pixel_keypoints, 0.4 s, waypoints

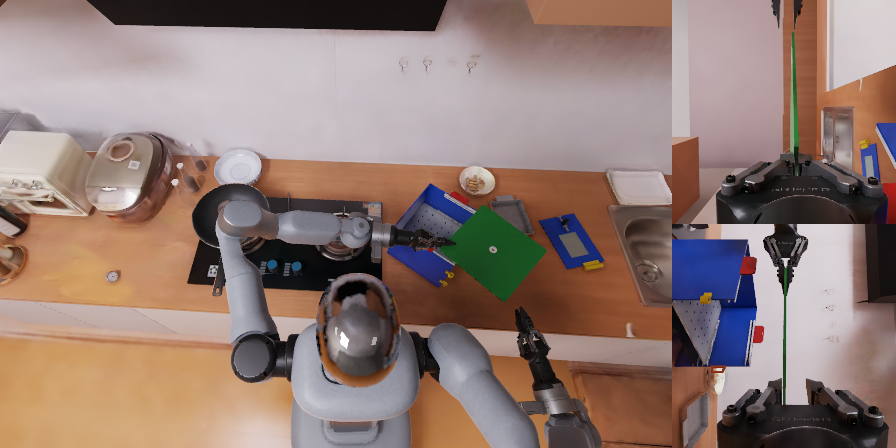R 493 237 957, -12 -86 49, -1 -49 -87, 24. L 351 61 1069, 99 13 -9, 1 49 87, 4. Camera 1257, -2 -49 -87

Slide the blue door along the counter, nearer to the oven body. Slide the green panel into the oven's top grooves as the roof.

R700701500679634496685629504 L577522497617532492618527500
